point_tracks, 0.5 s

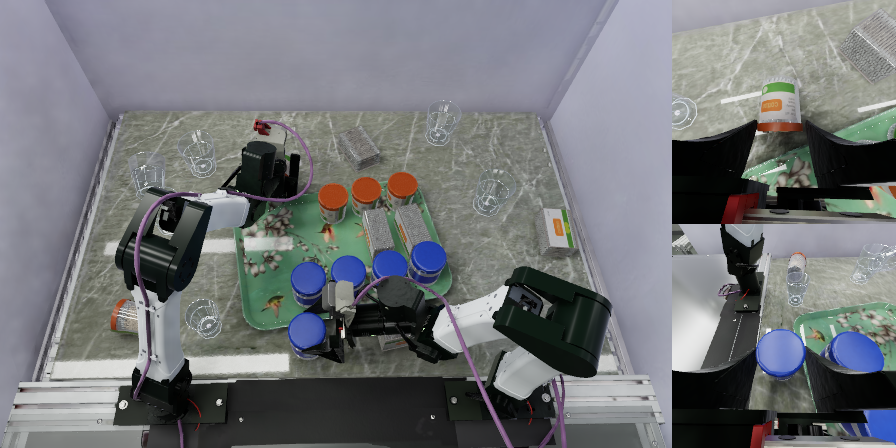R -52 199 896, -99 10 13, -2 -86 51, 70. L -139 -111 1132, 15 -46 87, 98 17 -8, 74. Camera 962, 2 -51 -86
0: (372.2, 326.3, 0.881)
1: (307.5, 354.9, 0.873)
2: (308.1, 308.1, 0.919)
10: (262.2, 197.8, 1.027)
11: (296.5, 179.8, 1.128)
12: (257.5, 173.3, 1.136)

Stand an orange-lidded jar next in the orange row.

0: (374.8, 328.8, 0.884)
1: (310.7, 346.7, 0.888)
2: (310.8, 321.2, 0.912)
10: (262.3, 201.0, 1.034)
11: (286.2, 182.0, 1.137)
12: (267.6, 178.9, 1.141)
